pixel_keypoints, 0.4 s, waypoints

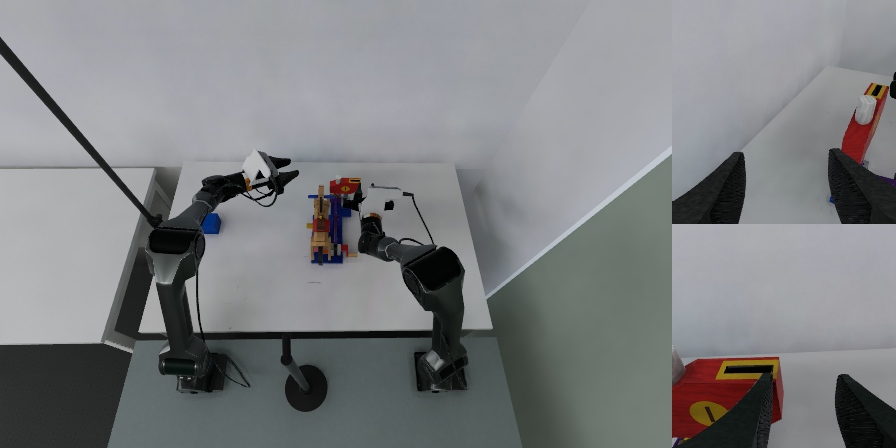R 89 -106 1029, -3 -74 68, 99 4 9, 38. L -134 -163 1011, 82 -32 47, 53 74 -41, 50. Camera 980, 1 -50 -87

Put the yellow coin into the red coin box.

R534487501519443500541445501 L417433500461432498448405502
